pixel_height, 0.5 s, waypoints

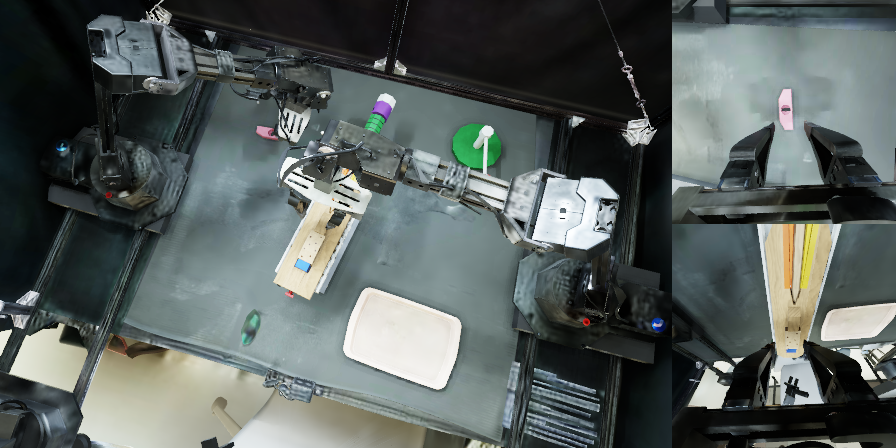R -37 747 205, -13 97 -21, 90 3 -42, 40. L -124 893 461, -46 88 9, 20 1 98, 44. Camera 936, 0 97 25, 100 0 0

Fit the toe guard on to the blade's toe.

R320219174500501498495 L276129034500500500501
